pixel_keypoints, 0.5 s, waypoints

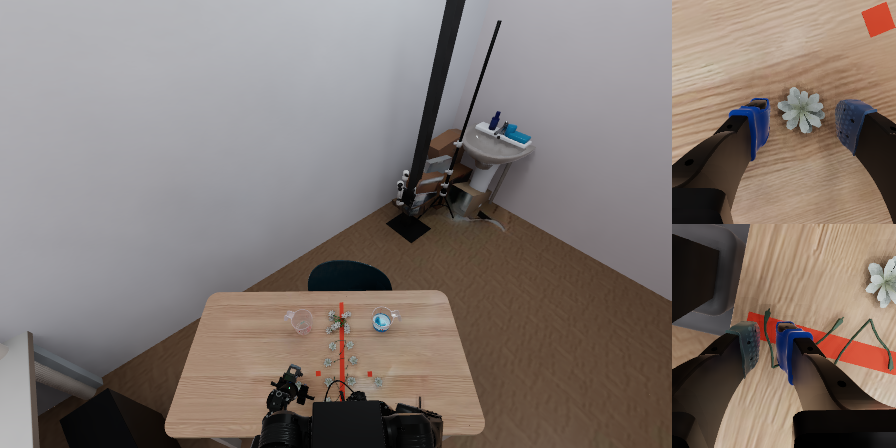R 21 703 1011, -25 73 64, -27 -69 68, 13. L -146 619 1102, 17 26 95, 95 21 -22, 45. Camera 1249, -2 -69 -72

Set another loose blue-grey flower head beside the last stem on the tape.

R537755514523778514522758521 L453756513467744515459740508
